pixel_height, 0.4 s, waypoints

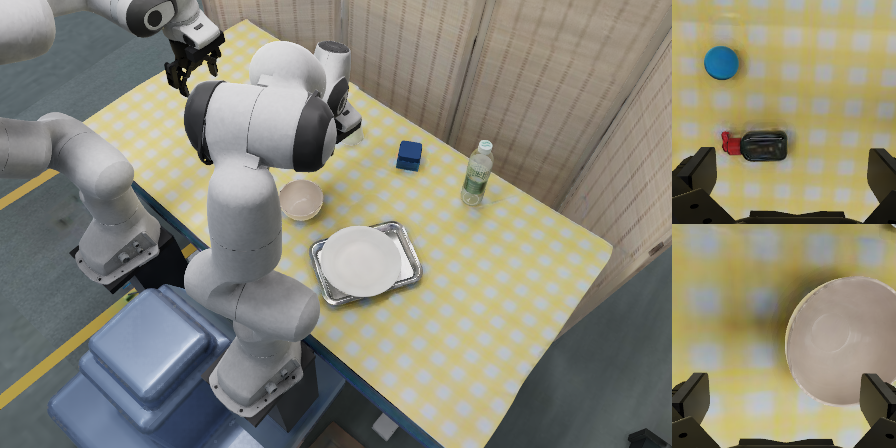R -46 1071 859, -13 98 -17, -62 -21 -76, 85. L -331 895 956, 1 100 -1, -62 0 -78, 85. Camera 1207, 0 85 53, 100 0 0

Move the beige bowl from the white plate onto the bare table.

R318161139500499500500
